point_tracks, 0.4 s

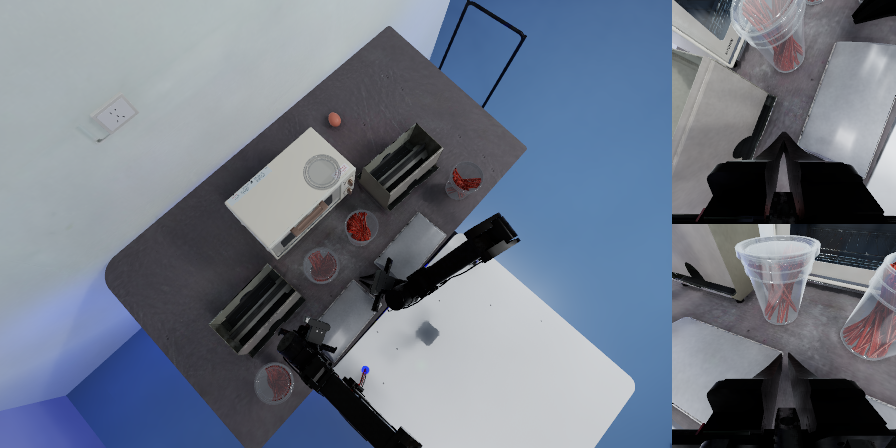R 86 181 1267, -77 -10 63, 32 -91 25, 8. L -88 308 1175, -11 -28 95, 89 40 22, 0. Camera 1314, 0 -26 -96
0: (395.0, 287.6, 1.192)
1: (361.4, 284.2, 1.263)
2: (364.0, 276.0, 1.270)
10: (308.3, 350.6, 1.060)
11: (309.7, 328.2, 1.177)
12: (303.6, 325.9, 1.172)

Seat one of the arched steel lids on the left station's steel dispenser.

0: (402.4, 279.8, 1.192)
1: (368.2, 282.7, 1.259)
2: (368.7, 276.5, 1.265)
10: (307.3, 366.1, 1.073)
11: (311.3, 343.9, 1.190)
12: (306.7, 339.7, 1.186)
